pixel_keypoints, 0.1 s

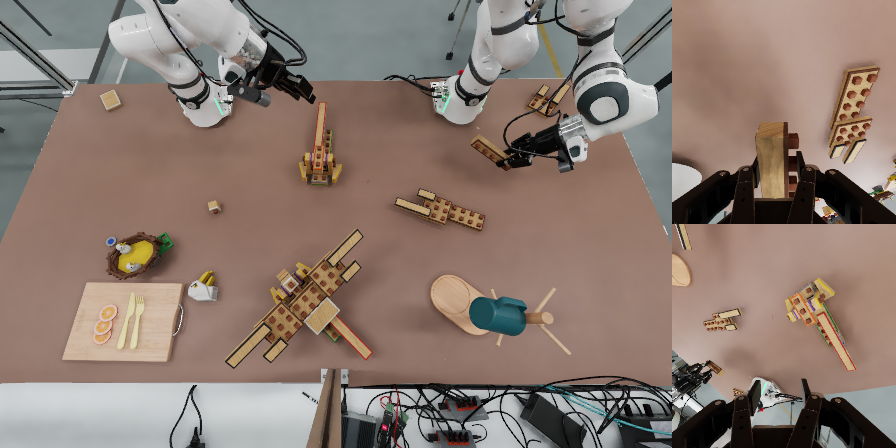R -84 -338 726, 52 13 85, -74 -42 52, 54. L 560 -220 928, -57 22 79, -40 77 -50, 44. Camera 939, -2 -34 -94

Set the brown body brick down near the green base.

R449279540487320533472313528 L697385472654409483656403463
